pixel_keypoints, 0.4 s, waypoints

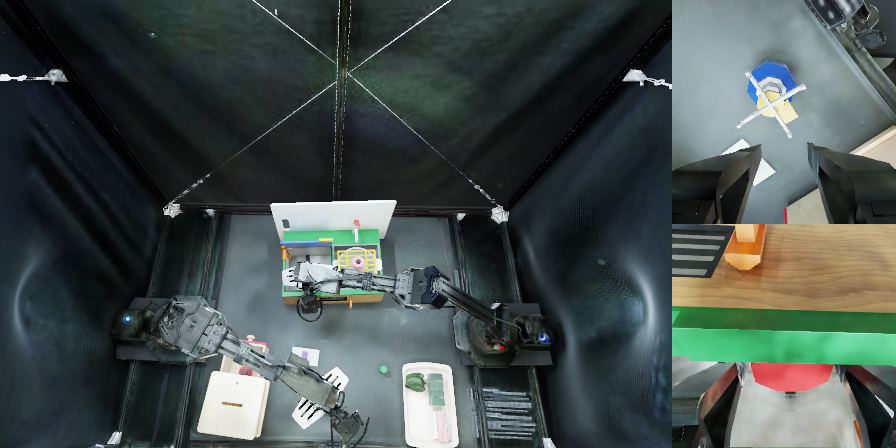R -86 164 1233, -3 19 98, -99 9 -5, 65. L -50 449 999, -7 45 89, -70 62 -37, 35. Camera 1239, 2 -44 -90

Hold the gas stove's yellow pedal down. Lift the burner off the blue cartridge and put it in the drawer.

R472572500488574500459578500 L491760489481773493500752489
